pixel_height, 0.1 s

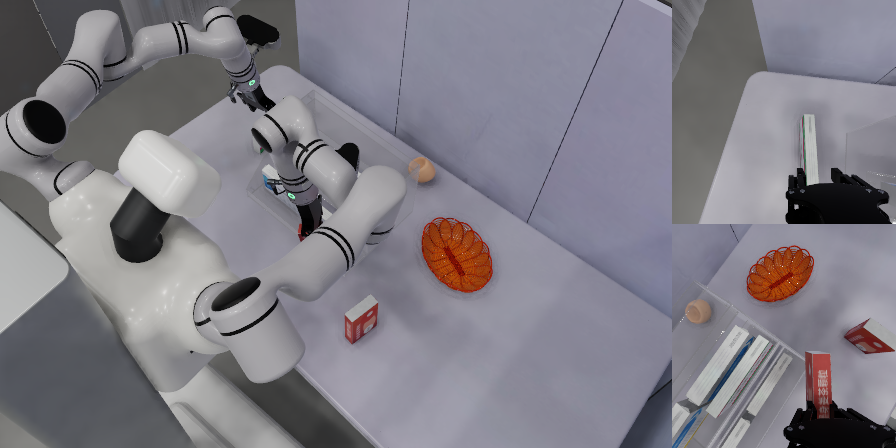R -43 1148 699, 15 99 3, -15 6 -99, 20. L -174 1195 1044, 11 96 24, 84 4 -54, 41. Camera 1315, 0 85 53, 100 1 0

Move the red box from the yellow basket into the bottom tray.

R311227157504517503495 L262111120500500500501
